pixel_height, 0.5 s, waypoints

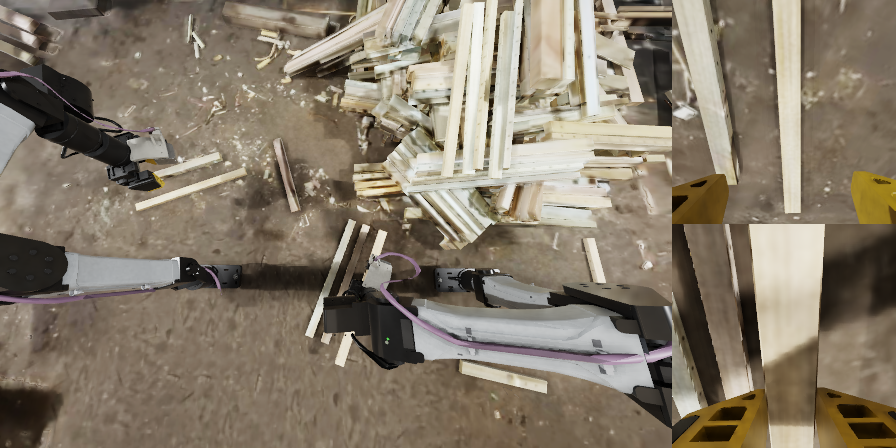R 70 532 -105, -2 100 -3, 94 1 -35, 23. L -484 471 218, -1 100 0, 34 0 -94, 61. Camera 606, -1 99 16, 100 1 0

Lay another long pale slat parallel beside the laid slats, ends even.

R363291058503501497487 L159173127497500498501
